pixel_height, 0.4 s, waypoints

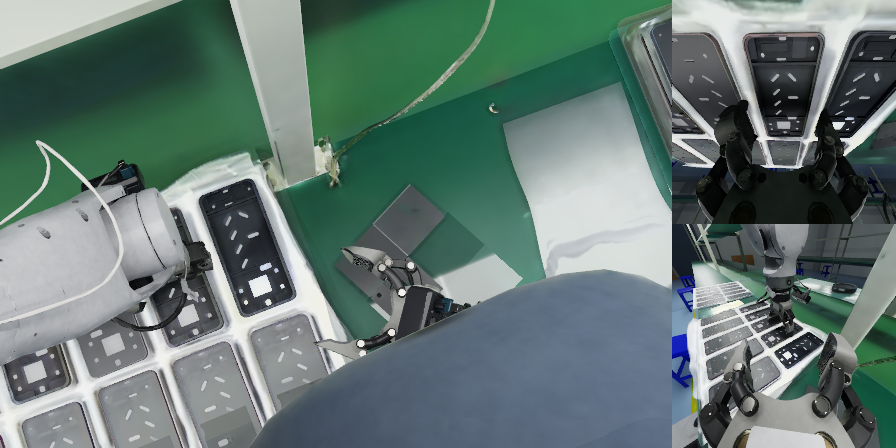R -6 900 89, -96 0 27, 27 0 96, 95. L -199 1030 127, 0 100 0, 92 0 38, 85. Camera 1068, 0 98 18, 100 0 0

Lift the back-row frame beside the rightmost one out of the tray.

R330296169500500500501 L174277024500500500501
